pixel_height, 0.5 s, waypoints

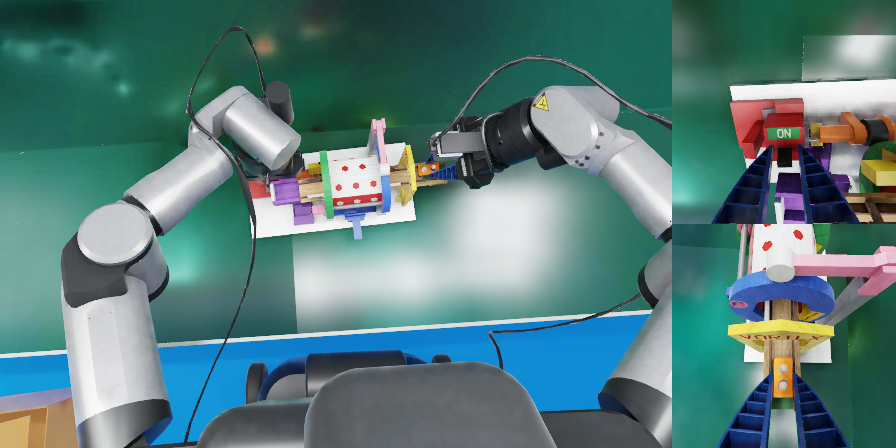R 183 930 248, -54 84 -6, -13 -1 99, 19. L -120 993 250, 0 100 0, 99 0 11, 24. Camera 1071, 0 99 15, 100 0 0

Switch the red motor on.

R434170136500501498481 L275175079500500500499
